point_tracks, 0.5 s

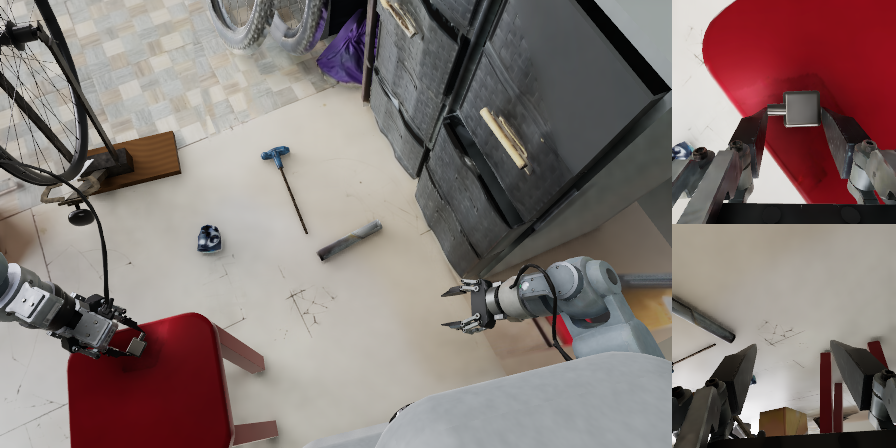R 227 178 956, -54 27 79, -8 93 -37, 59. L -353 206 803, 39 49 78, -38 86 -35, 40. Camera 1194, 0 -38 -93
0: (492.5, 302.0, 0.860)
1: (445.3, 291.2, 0.970)
2: (445.6, 329.3, 0.941)
10: (76.0, 319.4, 0.710)
11: (124.0, 358.7, 0.793)
12: (142.4, 325.9, 0.814)

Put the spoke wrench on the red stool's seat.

0: (492.4, 302.1, 0.860)
1: (445.3, 291.2, 0.970)
2: (445.6, 329.4, 0.941)
10: (77.5, 325.5, 0.722)
11: (130.7, 352.5, 0.812)
12: (136.7, 341.7, 0.819)
